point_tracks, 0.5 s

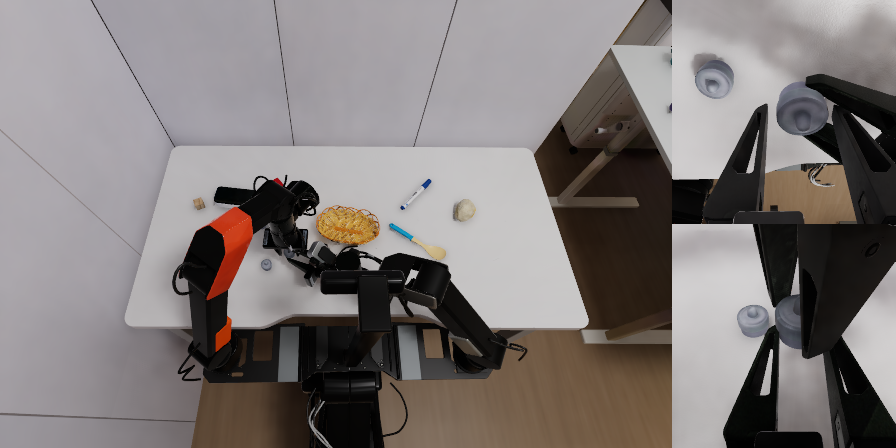R -114 82 962, -89 -31 33, 44 -78 45, 25. L -122 74 948, -1 50 87, 100 2 0, 40. Camera 937, 1 -49 -87
0: (333.2, 271.2, 0.922)
1: (288.4, 262.4, 0.952)
2: (296.9, 248.3, 0.972)
10: (283.7, 230.3, 0.844)
11: (300.6, 252.8, 0.948)
12: (277.3, 252.4, 0.948)

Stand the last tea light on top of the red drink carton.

0: (331.2, 257.7, 0.911)
1: (288.1, 246.1, 0.946)
2: (291.7, 239.9, 0.955)
10: (262.5, 232.5, 0.810)
11: (285.7, 252.5, 0.916)
12: (262.5, 247.7, 0.924)
